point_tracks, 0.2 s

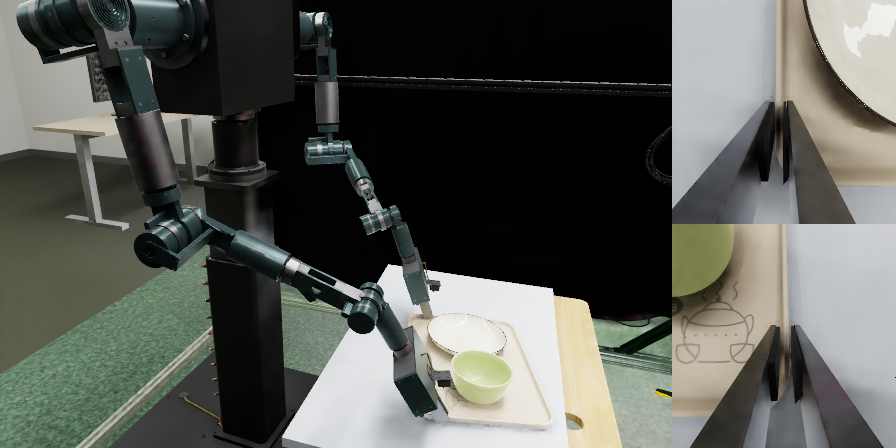R 200 362 949, 49 83 26, -10 35 -93, 7. L 238 230 1297, 33 89 30, -9 34 -93, 6. Base. Camera 690, 0 -94 -34
0: (412.1, 365.5, 0.918)
1: (439.8, 408.2, 0.962)
2: (441.1, 418.3, 0.936)
10: (414.0, 272.3, 1.261)
11: (427.5, 314.5, 1.285)
12: (426.7, 309.5, 1.309)
base: (0.000, 0.000, 0.000)

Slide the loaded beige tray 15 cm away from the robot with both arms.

0: (416.0, 366.3, 0.915)
1: (443.9, 410.3, 0.955)
2: (445.0, 417.7, 0.937)
10: (416.4, 272.8, 1.259)
11: (429.9, 314.5, 1.286)
12: (429.2, 310.6, 1.304)
